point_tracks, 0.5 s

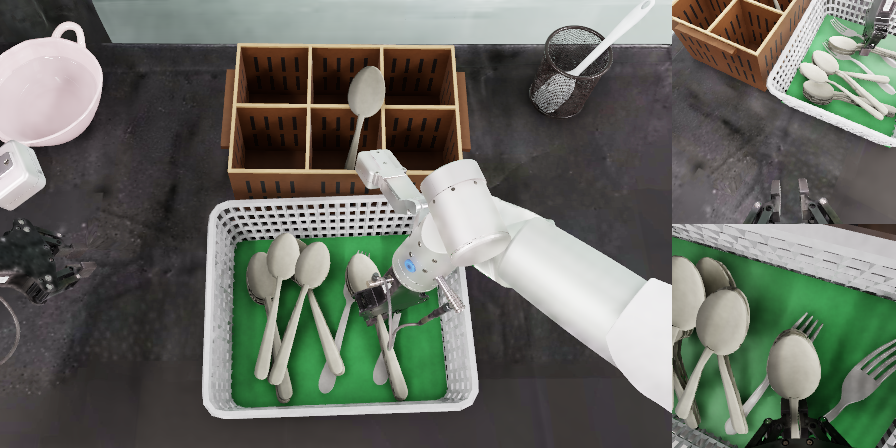R 49 110 880, -28 48 84, 91 -15 39, 8. L -275 38 766, 56 2 83, 50 79 -36, 18. Camera 873, -1 -41 -91
0: (411.8, 273.0, 0.780)
1: (366.0, 316.5, 0.875)
2: (386.0, 311.9, 0.885)
10: (-34.9, 263.2, 0.667)
11: (83.4, 274.6, 0.759)
12: (70.1, 246.0, 0.773)

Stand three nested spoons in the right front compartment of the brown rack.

0: (421.9, 265.6, 0.750)
1: (374.2, 306.8, 0.848)
2: (389.1, 303.3, 0.856)
10: (-34.7, 263.1, 0.667)
11: (83.7, 274.8, 0.759)
12: (70.1, 245.6, 0.773)
